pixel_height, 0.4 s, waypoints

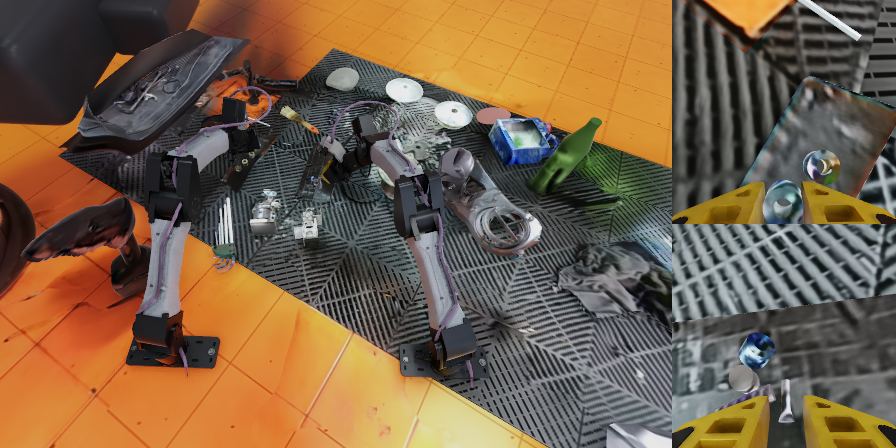R -13 820 702, -75 65 11, 26 13 96, 16. L -261 813 815, 4 77 64, 98 -17 14, 17. Camera 848, 2 84 54, 100 -2 0

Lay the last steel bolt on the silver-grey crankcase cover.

R325178009497499499499 L250146030499500500493
